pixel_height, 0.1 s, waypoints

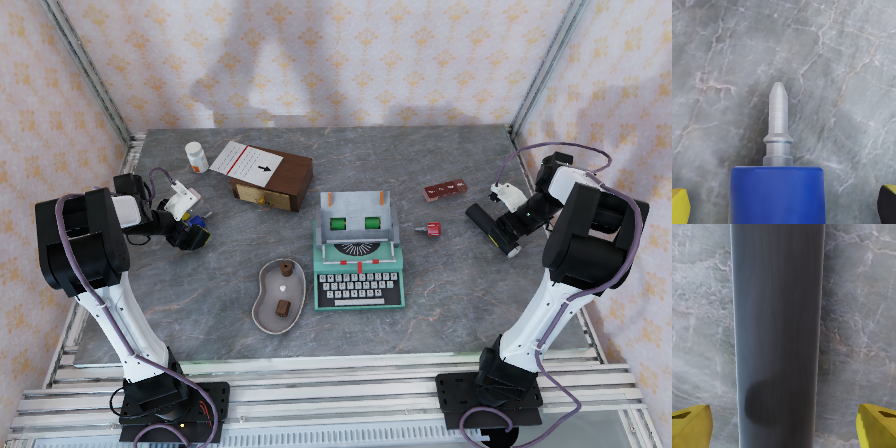R 425 816 528, -12 98 17, 83 0 55, 62. L -342 848 563, 44 77 46, 74 -1 -68, 78. Camera 866, 1 83 56, 100 -1 0

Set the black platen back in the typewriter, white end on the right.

R503237032500502499499 L195225018500500501501
